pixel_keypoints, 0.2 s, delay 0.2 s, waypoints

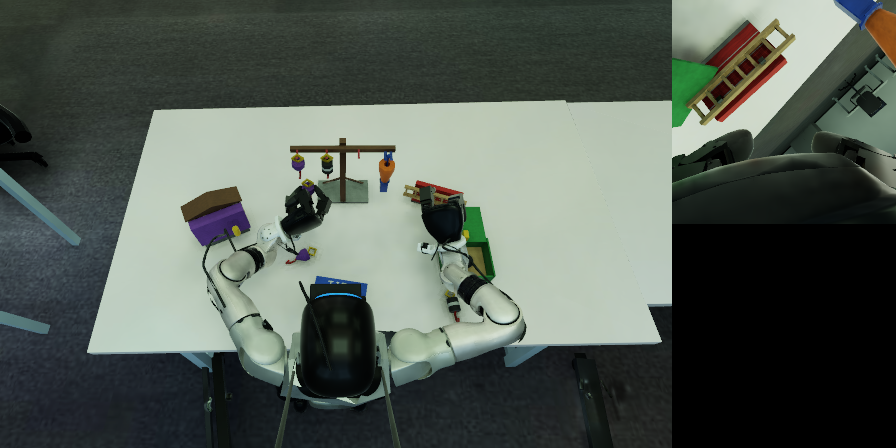R 243 -61 938, 10 -50 86, -64 -69 -33, 44, tips -30 60 130, -31 112 124, -56 44 53. L -69 -89 988, 4 -86 51, 100 -1 -9, 29, tips 24 64 122, 29 105 124, 53 41 49. Camera 995, -2 -48 -88

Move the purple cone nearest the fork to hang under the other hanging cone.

R609500501608474499595450502t500500500i500498500 L464506509475446512461446510i500500500
